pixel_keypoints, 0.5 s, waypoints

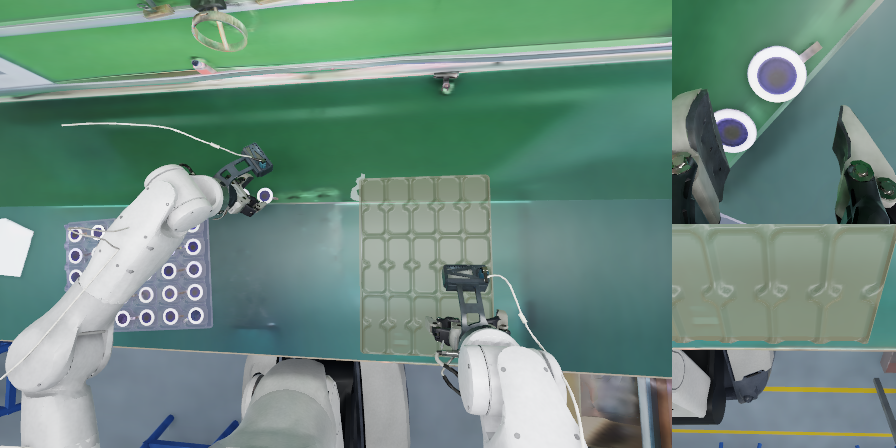R 237 184 642, 14 -2 99, 99 -1 -14, 125. L -194 -70 820, 34 -10 93, 63 76 -14, 62. Camera 835, -15 -6 -99

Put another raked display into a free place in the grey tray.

R641679500583643501667646500 L390456502432475501411434502
